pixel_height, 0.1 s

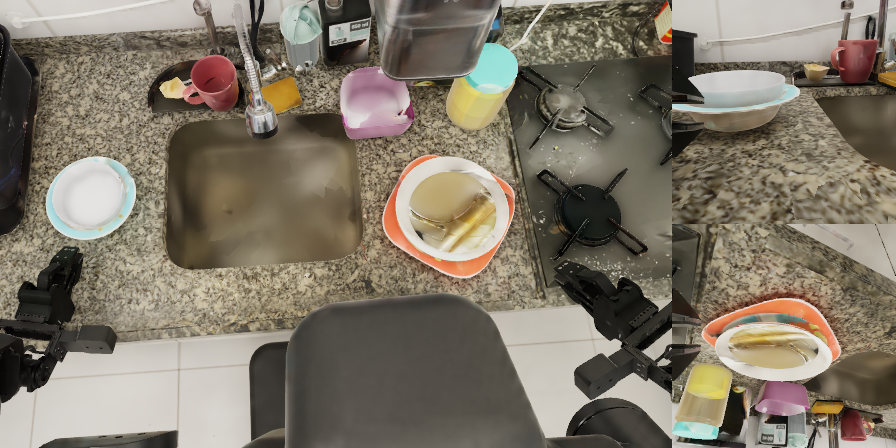R 364 822 189, -46 57 68, -31 -82 47, 13. L -468 906 239, 10 34 93, -4 94 -34, 13. Camera 957, 0 95 31, 100 0 0

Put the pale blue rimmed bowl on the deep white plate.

R567274132499500499499 L071255052500500500501
